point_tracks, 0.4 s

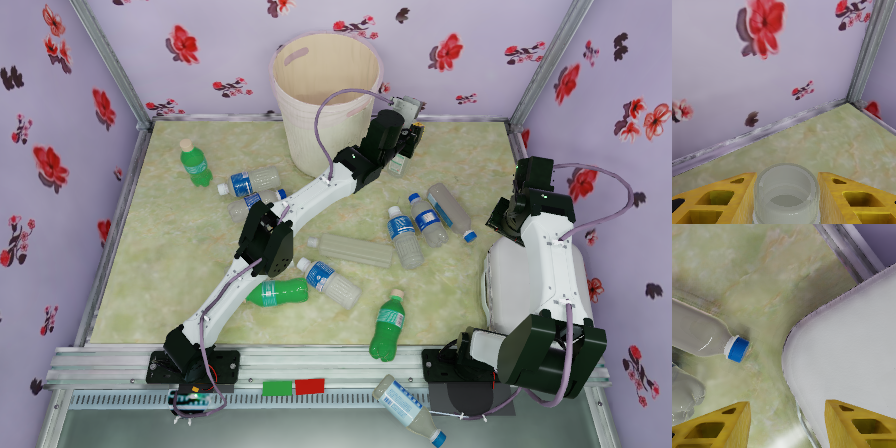R 384 9 888, 24 15 96, 82 50 -29, 37. L 182 -246 984, 54 -57 62, 83 46 -31, 29. Camera 946, 1 -49 -87
0: (520.2, 219.3, 0.773)
1: (497.5, 221.8, 0.896)
2: (521.6, 234.7, 0.880)
10: (387.7, 145.8, 0.910)
11: (419.2, 127.5, 0.977)
12: (401.5, 119.8, 0.992)

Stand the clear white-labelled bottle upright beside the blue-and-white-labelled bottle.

0: (520.2, 219.3, 0.773)
1: (497.6, 221.8, 0.896)
2: (521.5, 234.6, 0.880)
10: (389.4, 159.7, 0.972)
11: (419.5, 131.9, 1.015)
12: (412.8, 128.2, 1.020)
